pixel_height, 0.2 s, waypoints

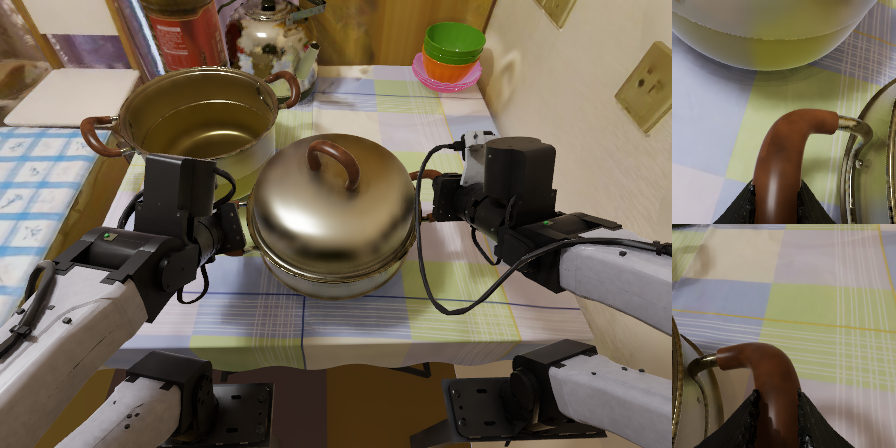R 181 432 397, -20 51 83, 98 13 15, 18. L -184 442 320, -10 70 70, 97 -8 22, 17. Camera 558, 0 81 59, 100 -1 0

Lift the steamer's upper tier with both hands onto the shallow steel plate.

R437171139521495500482 L218207125516500503483
